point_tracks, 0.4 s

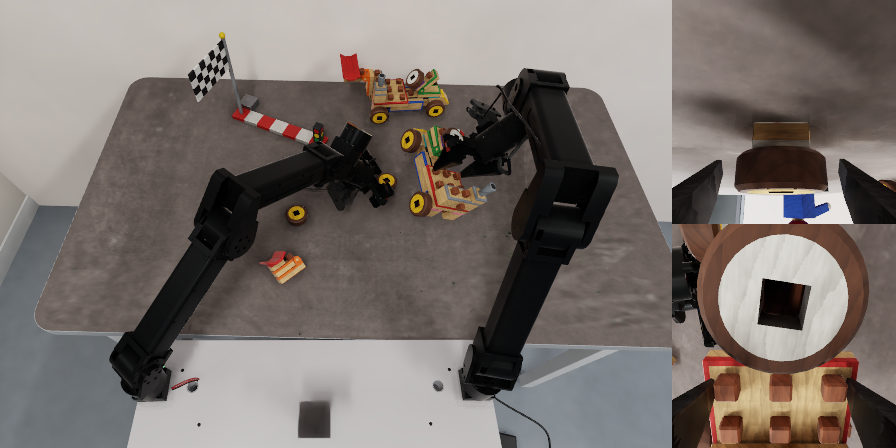R 242 -112 859, -53 38 76, 84 11 54, 77. L 120 -103 1005, 64 12 76, -41 -78 47, 68. Camera 836, 1 -52 -86
0: (498.8, 140.0, 0.768)
1: (434.8, 166.4, 0.833)
2: (466.6, 174.6, 0.885)
10: (355.5, 171.1, 0.913)
11: (376.6, 169.0, 1.025)
12: (393.4, 195.4, 0.984)

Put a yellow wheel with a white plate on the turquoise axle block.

0: (498.8, 140.0, 0.768)
1: (441.9, 168.3, 0.844)
2: (460.3, 173.0, 0.874)
10: (356.2, 171.1, 0.914)
11: (382.3, 177.0, 1.014)
12: (388.6, 186.9, 0.998)
